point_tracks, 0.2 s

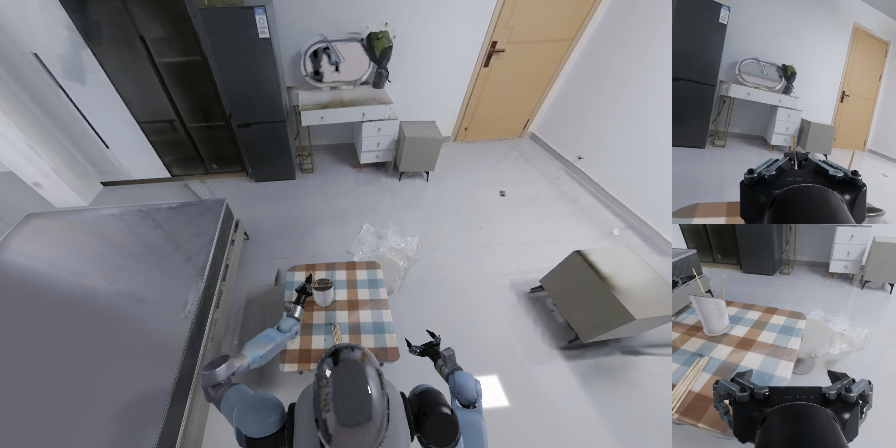R 349 483 1112, -26 -18 95, 94 -26 20, 103. L -135 275 1361, 29 -72 63, 93 7 -35, 5. Camera 1412, -3 -66 -75
0: (432.4, 352.0, 0.999)
1: (403.0, 338.8, 1.100)
2: (427.7, 329.0, 1.125)
10: (302.6, 295.1, 1.285)
11: (313.1, 275.4, 1.356)
12: (308.9, 274.8, 1.365)

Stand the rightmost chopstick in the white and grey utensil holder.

10: (303.1, 295.7, 1.287)
11: (313.1, 276.0, 1.360)
12: (309.8, 275.5, 1.367)
